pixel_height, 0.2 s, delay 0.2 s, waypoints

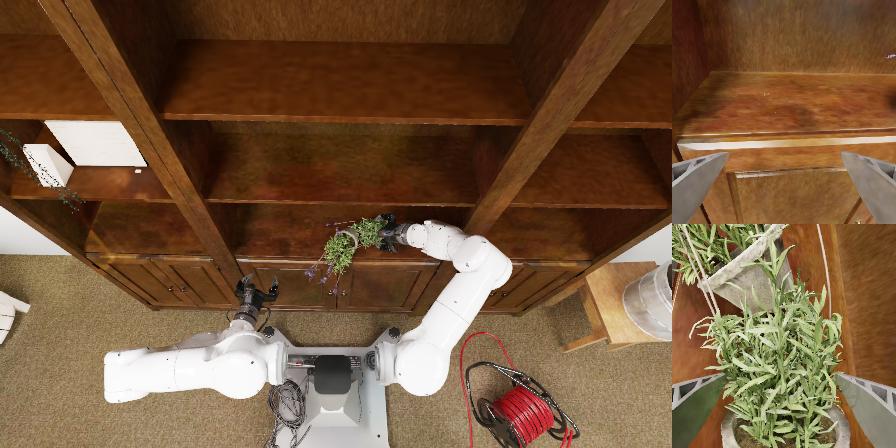R 182 1273 707, -49 73 47, 3 -53 85, 87. L -258 1279 509, 15 36 92, 99 -6 -14, 86. Camera 1350, 1 86 50, 100 -1 0

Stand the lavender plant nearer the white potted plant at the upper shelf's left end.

R374230058500500500497
